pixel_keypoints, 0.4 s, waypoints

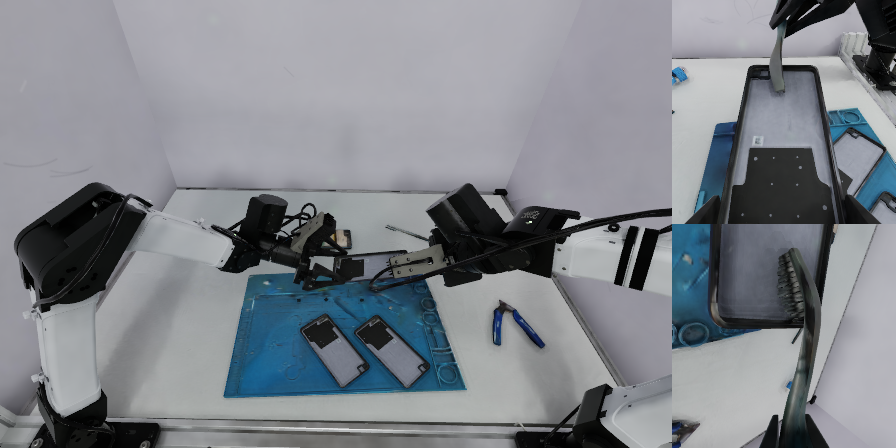R 200 59 648, -7 9 99, -23 -97 7, 15. L 10 88 690, 95 28 15, -7 65 -76, 73. Camera 656, 1 -76 -65

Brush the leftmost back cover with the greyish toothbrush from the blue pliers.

R639569453610573463607557461 L449541500504587505506543494
